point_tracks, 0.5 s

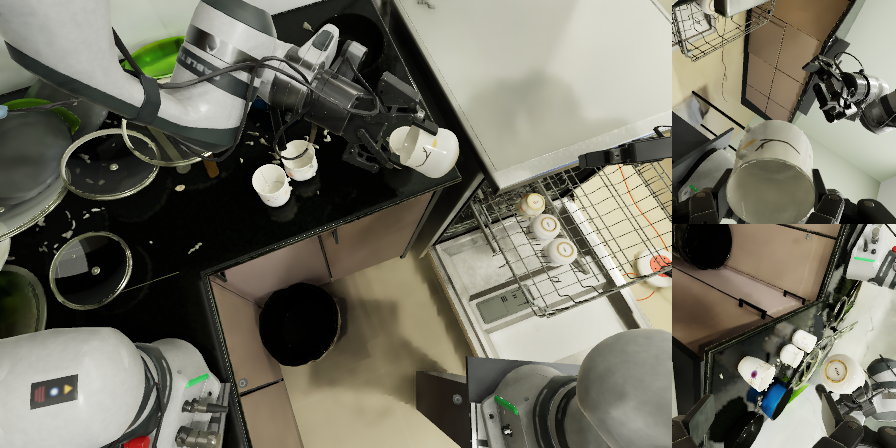R 376 -96 583, -88 11 47, -46 12 -88, 89. L 124 -110 556, 89 45 6, 36 -64 -68, 66. Camera 718, -4 -33 -94
0: (682.7, 145.1, 0.527)
1: (577.1, 162.3, 0.631)
2: (585.0, 160.3, 0.535)
10: (347.6, 110.6, 0.549)
11: (436.6, 124.7, 0.527)
12: (406.2, 170.4, 0.586)

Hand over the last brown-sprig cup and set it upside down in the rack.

0: (642.1, 129.0, 0.537)
1: (537.5, 128.2, 0.602)
2: (571.4, 122.9, 0.496)
10: (405.9, 111.1, 0.589)
11: (490.4, 111.8, 0.545)
12: (481.1, 140.7, 0.575)
